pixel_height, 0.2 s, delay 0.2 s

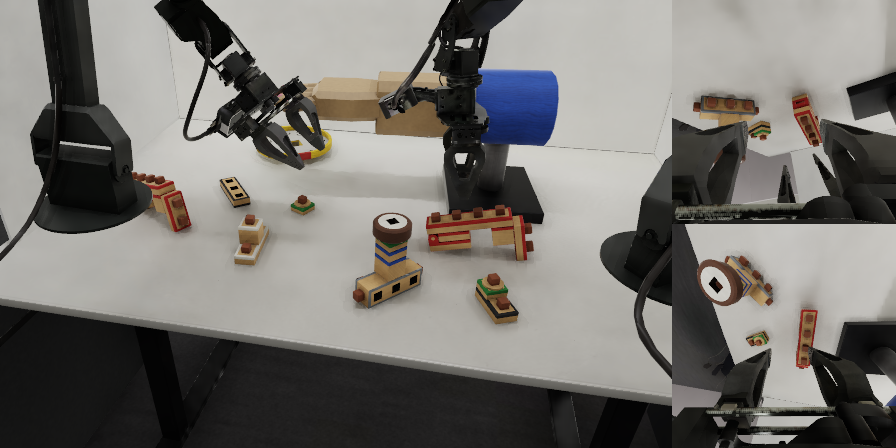R 181 338 682, 7 99 -15, 17 14 98, 56. L -47 330 769, 63 74 -23, 49 -15 86, 55. Camera 476, 0 52 86, 100 0 0

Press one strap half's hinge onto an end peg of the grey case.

R434193098513500482501 L235142147499513506501
